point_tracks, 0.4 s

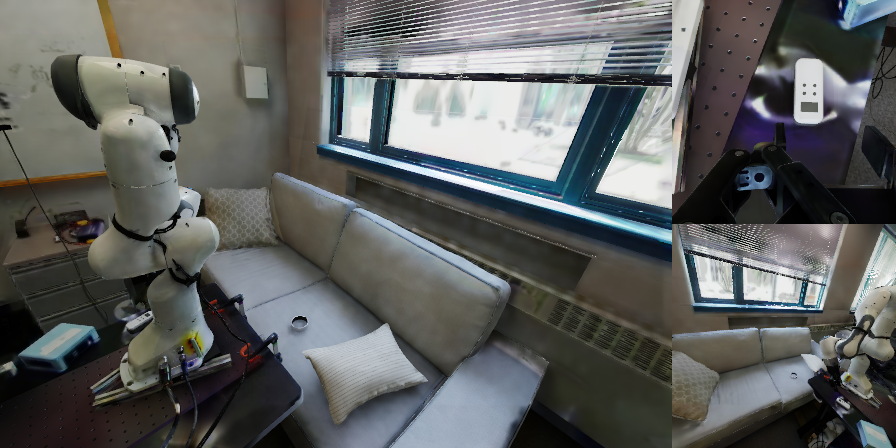R -603 212 889, -31 95 -4, -87 -27 42, 62. Camera 1043, 5 -90 -44
0: (167.2, 253.3, 0.894)
1: (162.2, 292.3, 0.872)
2: (147.9, 283.2, 0.907)

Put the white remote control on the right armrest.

0: (162.4, 263.4, 0.889)
1: (157.2, 302.9, 0.865)
2: (143.2, 293.6, 0.900)
